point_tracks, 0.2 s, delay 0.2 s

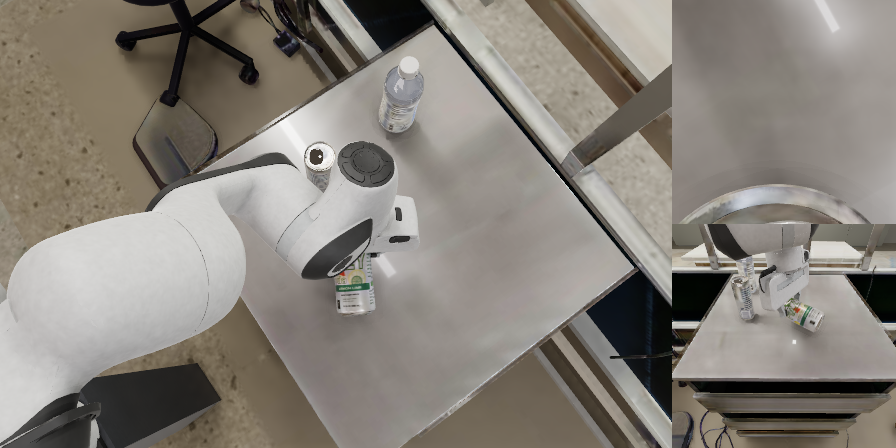R 26 47 880, -3 42 91, 100 -3 5, 63. Camera 935, 0 -22 -98
0: (356.9, 221.5, 0.771)
1: (326.7, 252.8, 0.878)
2: (376.7, 251.1, 0.883)

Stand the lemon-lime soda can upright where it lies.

0: (362.7, 255.3, 0.726)
1: (321.8, 261.7, 0.837)
2: (370.8, 252.2, 0.852)
